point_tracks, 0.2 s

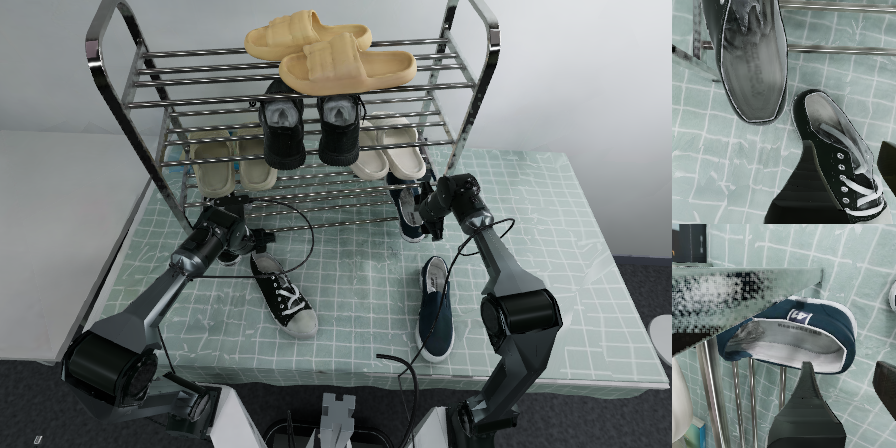R 216 -12 906, -9 27 96, 16 95 -25, 48. L -203 53 839, -2 23 97, 99 -12 5, 50. Camera 907, 3 -57 -82
0: (439.3, 204.0, 0.791)
1: (418.9, 206.7, 0.915)
2: (424.9, 232.2, 0.898)
10: (235.7, 236.6, 0.722)
11: (263.9, 244.8, 0.840)
12: (233.6, 248.6, 0.837)

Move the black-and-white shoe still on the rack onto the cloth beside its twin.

0: (439.1, 204.0, 0.791)
1: (418.7, 206.5, 0.915)
2: (424.7, 232.2, 0.898)
10: (232.8, 238.2, 0.724)
11: (259.5, 244.3, 0.844)
12: (230.4, 254.1, 0.835)
